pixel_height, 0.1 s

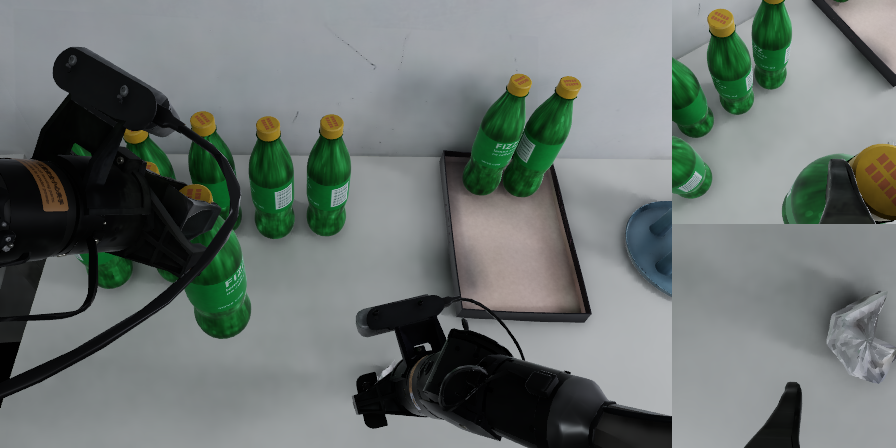R 112 643 209, -6 96 28, 96 -1 26, 75. L -97 362 258, 44 71 54, 80 -4 -60, 28. Camera 721, 4 83 56, 100 -5 0

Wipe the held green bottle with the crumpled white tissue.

R404387070500501500495 L189207358500500500472
